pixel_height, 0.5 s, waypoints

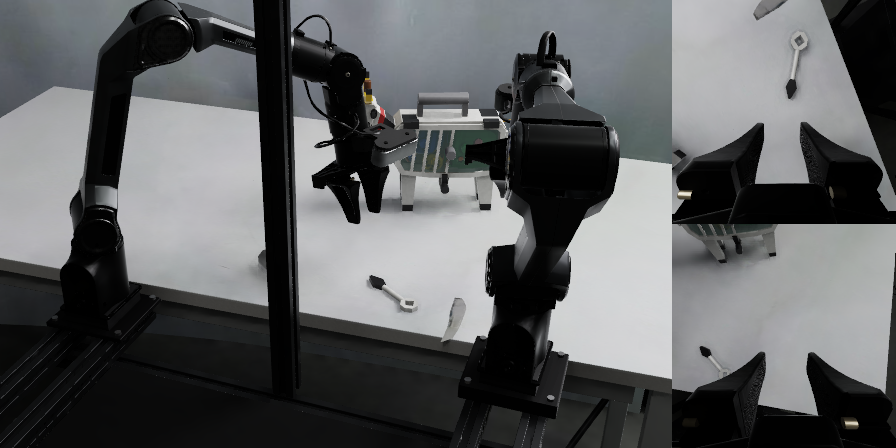R 257 557 1102, 7 88 47, 99 0 -15, 44. L 39 632 1180, 14 98 -15, -71 0 -70, 37. Camera 740, 0 49 87, 100 0 0

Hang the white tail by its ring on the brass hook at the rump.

R522187184500500500499 L377263039517518517501
